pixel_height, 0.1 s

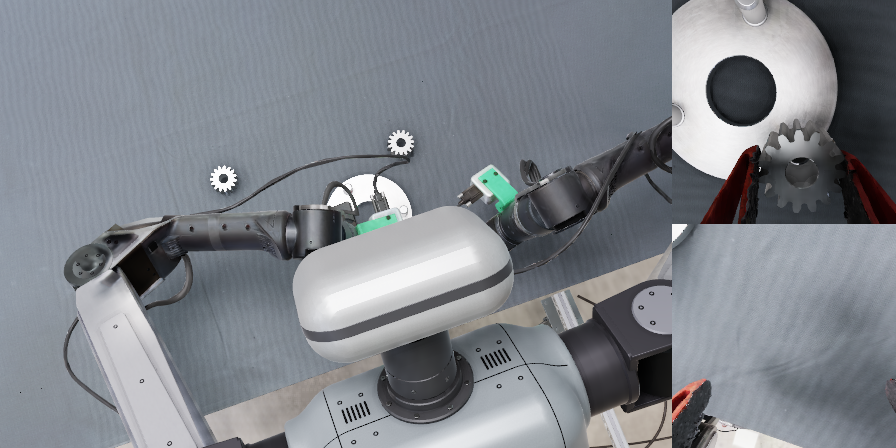R 246 1238 189, -16 99 0, 81 13 57, 90. L 29 1262 175, 25 96 8, 32 0 -95, 42. Camera 1314, 0 99 16, 100 0 0

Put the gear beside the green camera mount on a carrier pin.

L354245048500500500458
